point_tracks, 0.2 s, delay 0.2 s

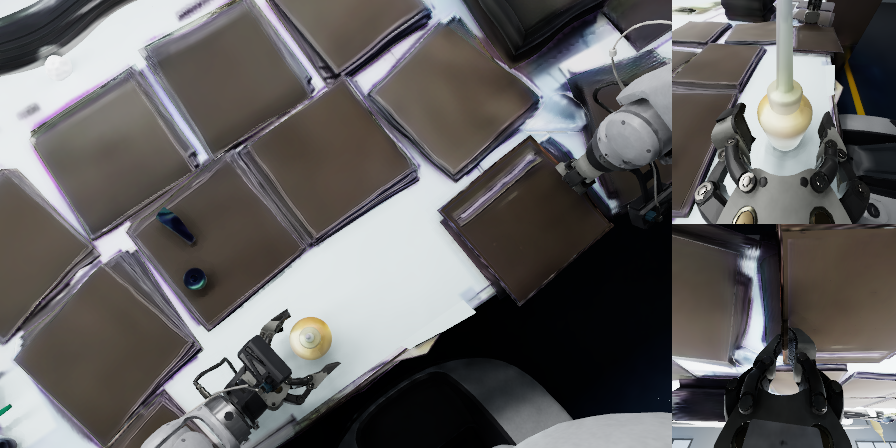R 388 -77 968, -1 21 98, -78 60 -14, 8. L -36 170 881, 69 -61 40, 71 69 -15, 91. Camera 963, 0 -21 -98
0: (607.6, 152.5, 0.851)
1: (580.0, 171.4, 0.970)
2: (567.3, 181.7, 0.966)
10: (251.6, 397.6, 0.834)
11: (338.1, 366.2, 0.873)
12: (285.6, 312.1, 0.890)

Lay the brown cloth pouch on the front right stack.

0: (609.1, 152.7, 0.854)
1: (586.4, 167.7, 0.975)
2: (564.4, 185.8, 0.968)
10: (251.5, 397.6, 0.834)
11: (338.1, 366.3, 0.873)
12: (285.5, 312.0, 0.890)
